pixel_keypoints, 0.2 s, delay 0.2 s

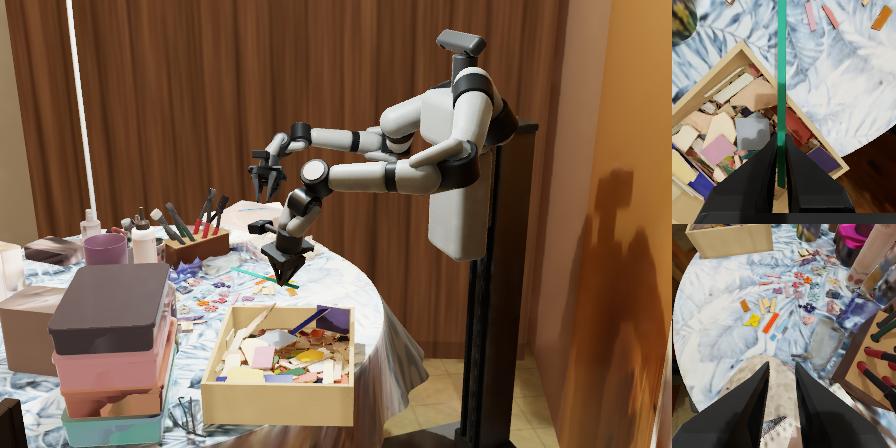R -206 -71 2165, -11 87 -48, -98 -3 17, 26. L -116 123 1671, -17 83 53, 68 -29 68, 8. Camera 856, 0 -94 -34

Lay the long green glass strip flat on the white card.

R432420449445474450426476443 L449491568450550568441552574
